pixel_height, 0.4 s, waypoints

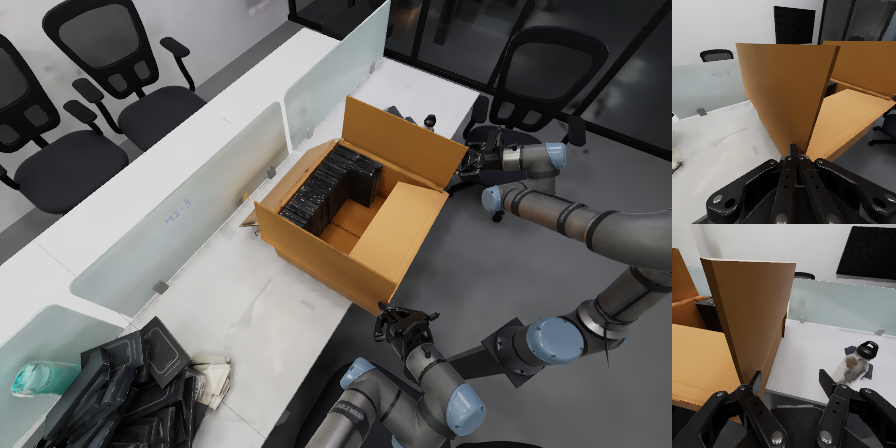R 405 838 732, -79 50 36, 37 -8 93, 87. L 121 819 217, -38 52 77, 90 0 44, 0. Camera 1107, 0 87 50, 100 0 0

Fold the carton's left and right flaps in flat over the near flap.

R446166278505483488501 L387296288491504496500
